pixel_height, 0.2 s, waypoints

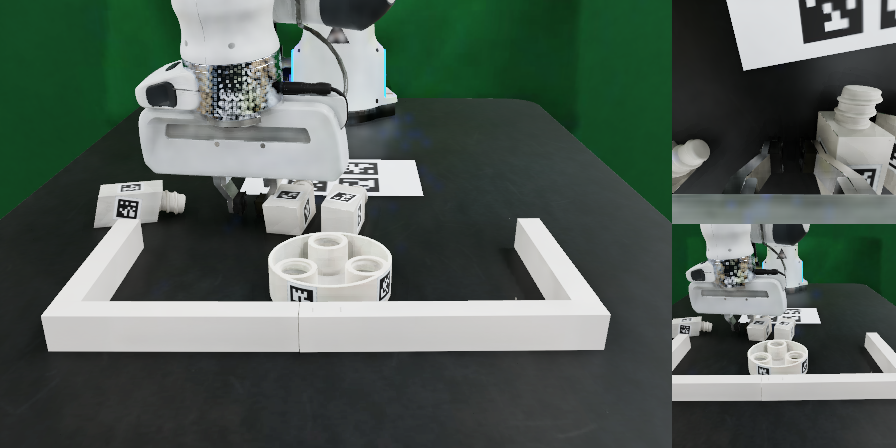R -87 243 618, 4 99 13, 98 -1 -21, 15. Camera 263, 0 40 92, 100 0 0

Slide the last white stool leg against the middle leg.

R265199024500500500499
